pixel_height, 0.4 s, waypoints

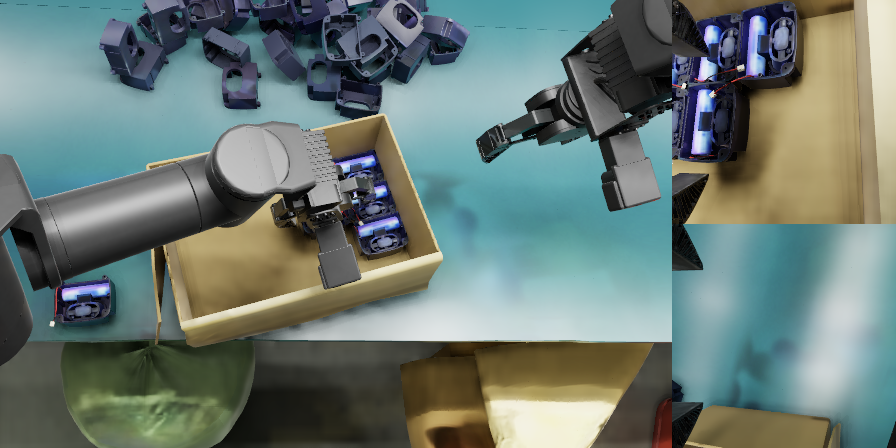R 293 659 390, -6 98 20, -96 0 -29, 107. L 51 806 358, 13 96 25, -95 20 -25, 100. Camera 850, 7 92 38, 100 -8 0

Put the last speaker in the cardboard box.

R514150192500500500501 L275199156498507511499
